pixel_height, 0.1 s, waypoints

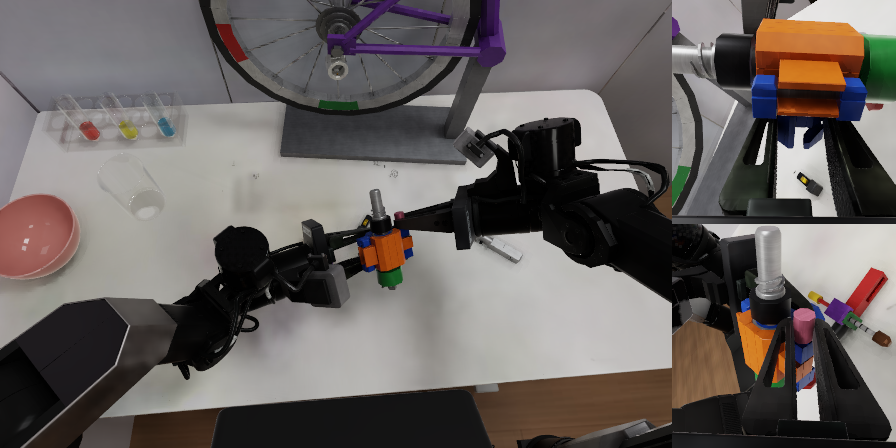R 91 492 232, -93 37 7, 32 67 67, 12. L 47 529 214, 92 12 38, 23 63 -74, 30. Camera 696, 0 91 42, 100 0 0

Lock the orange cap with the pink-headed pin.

R407229196498501499488 L369240173502498499470
